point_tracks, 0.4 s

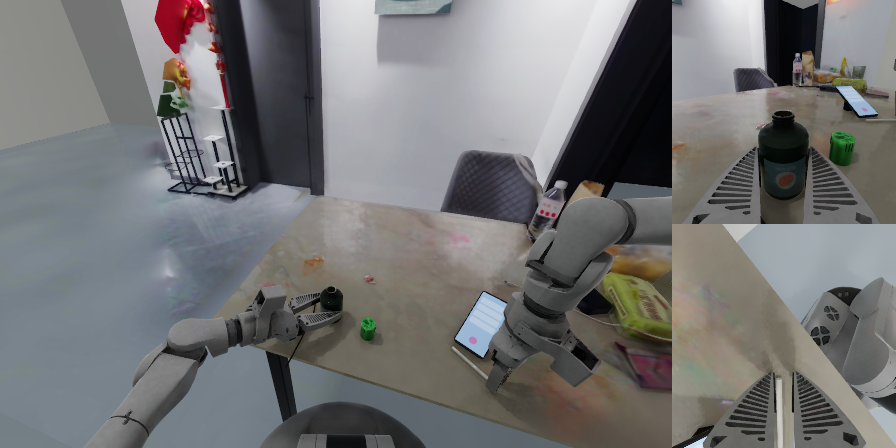R 344 339 582, 0 84 54, -82 31 -48, 23. L -16 217 724, 82 -6 57, 52 48 -71, 63. Base. Camera 629, 0 -83 -56
0: (516.4, 348.7, 0.517)
1: (501.6, 376.1, 0.592)
2: (490.7, 387.8, 0.571)
10: (288.8, 316.6, 0.656)
11: (338.4, 316.5, 0.694)
12: (322.6, 295.0, 0.753)
base: (0.000, 0.000, 0.000)

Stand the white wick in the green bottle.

0: (515.4, 346.1, 0.519)
1: (500.5, 373.1, 0.595)
2: (489.5, 384.8, 0.574)
10: (288.8, 316.6, 0.656)
11: (336.6, 314.1, 0.700)
12: (324.2, 297.1, 0.747)
